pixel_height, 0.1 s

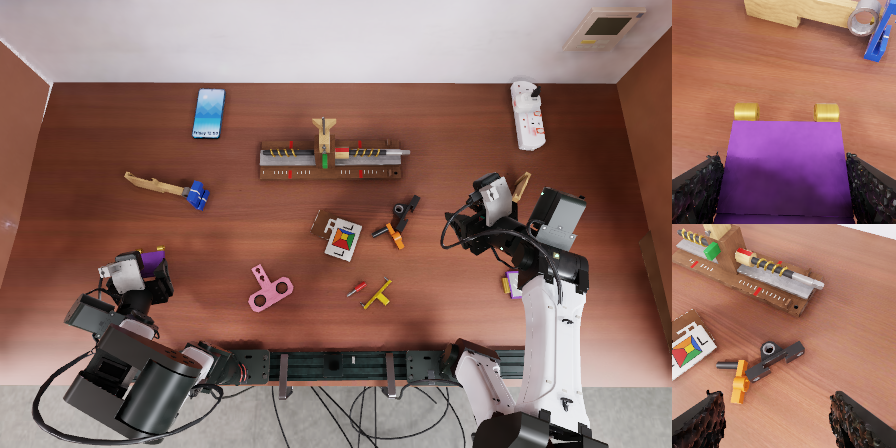R 247 693 256, -43 64 63, 86 7 51, 51. L -424 843 176, -13 55 82, 99 0 16, 64. Camera 903, 0 95 31, 100 0 0

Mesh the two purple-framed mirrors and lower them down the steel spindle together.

R462211210500500500499 L148266063501501501459
